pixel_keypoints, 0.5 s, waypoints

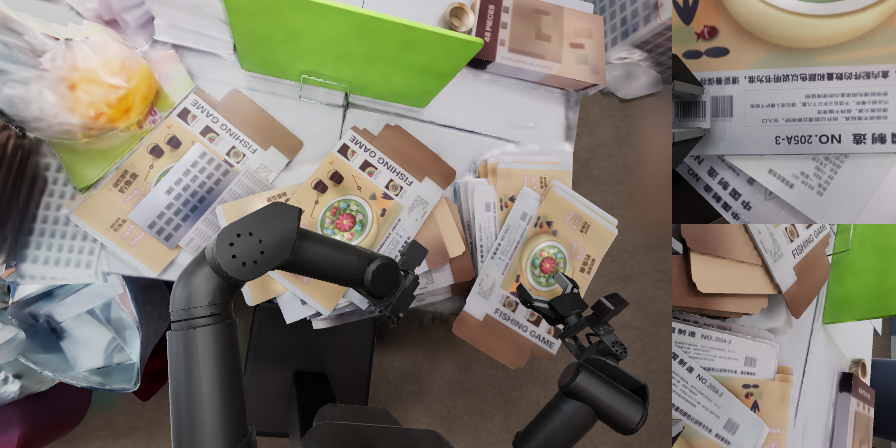R 503 130 806, -31 -71 63, 95 -21 23, 107. L 88 163 831, -17 12 98, 79 62 6, 25. Camera 939, 17 -12 -98

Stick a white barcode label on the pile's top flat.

L548595505539596504528584504
